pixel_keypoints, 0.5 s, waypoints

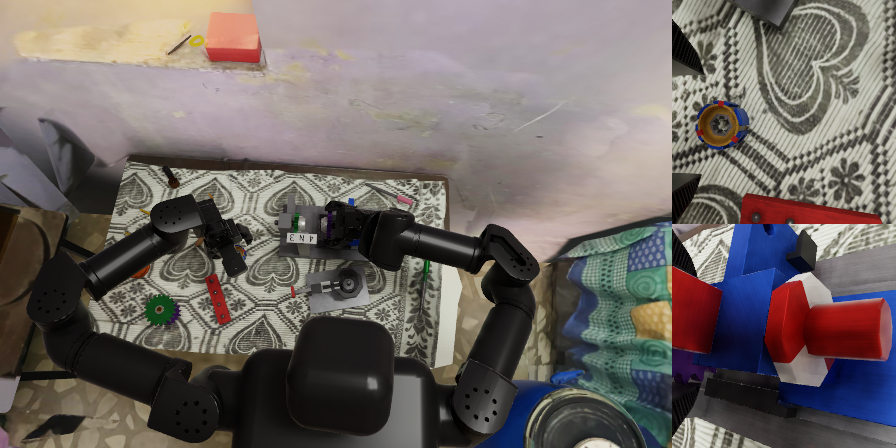R -27 3 1222, -50 3 86, -5 100 -7, 77. L -288 67 1195, -2 31 95, -89 44 -16, 75. Camera 1243, 1 -32 -95

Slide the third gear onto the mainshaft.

R521500499499487498498517500 L388518500381548499414524501
